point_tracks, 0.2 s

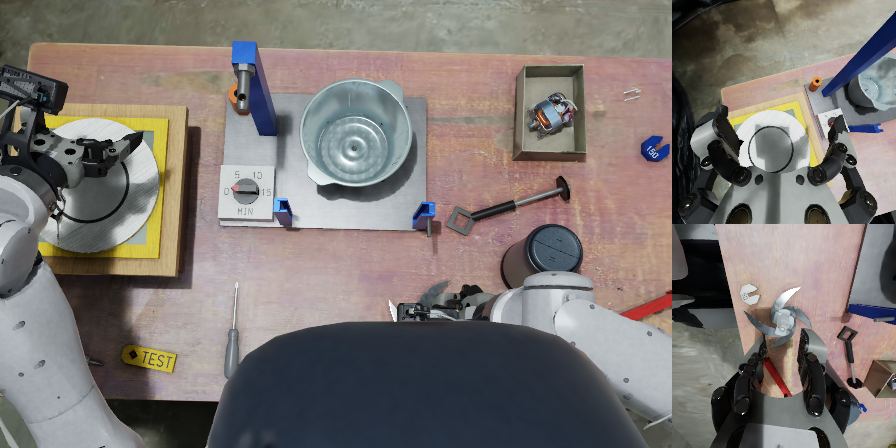R 160 144 913, -34 15 93, 3 -98 17, 43. L -319 -137 836, 22 -66 72, 96 28 -4, 121. Camera 1067, 0 -17 -98
0: (494.3, 322.8, 0.802)
1: (446.5, 345.9, 0.907)
2: (446.7, 301.4, 0.919)
10: (43.6, 175.0, 0.750)
11: (144.4, 134.9, 0.833)
12: (44.0, 105.4, 0.839)

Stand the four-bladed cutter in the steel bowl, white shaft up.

0: (493.7, 325.0, 0.803)
1: (446.2, 348.7, 0.908)
2: (446.0, 303.1, 0.920)
